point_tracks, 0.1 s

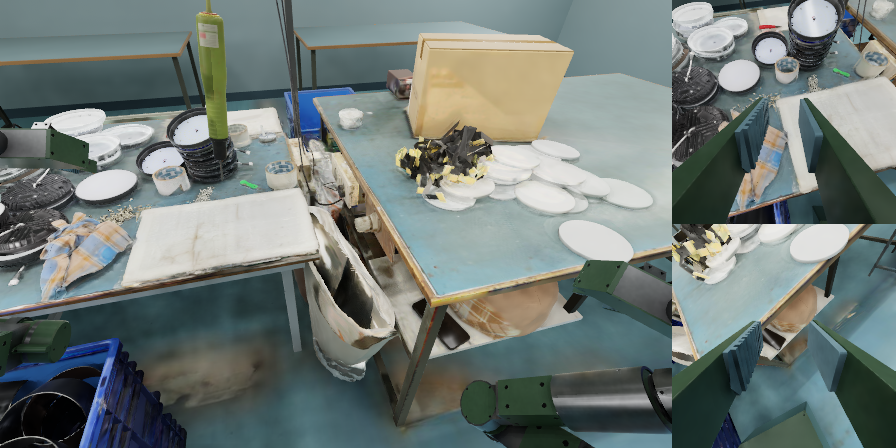R 415 112 508, 15 9 98, 85 49 -17, 41. L -477 -108 598, 0 3 100, 100 1 0, 27. Base. Head 0 40. Camera 522, 0 -77 -64
0: (661.5, 307.5, 0.390)
1: (578.3, 284.8, 0.513)
2: (616.4, 305.0, 0.503)
10: (16.8, 149.0, 0.478)
11: (93.4, 166.2, 0.598)
12: (68.5, 166.1, 0.598)
base: (0.000, 0.000, 0.000)
head: (0.000, 0.699)

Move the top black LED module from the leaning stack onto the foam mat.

0: (661.6, 307.7, 0.390)
1: (578.6, 285.1, 0.513)
2: (616.2, 305.0, 0.503)
10: (16.7, 149.0, 0.478)
11: (93.1, 166.1, 0.598)
12: (68.7, 166.0, 0.598)
base: (0.002, 0.006, -0.003)
head: (0.000, 0.696)
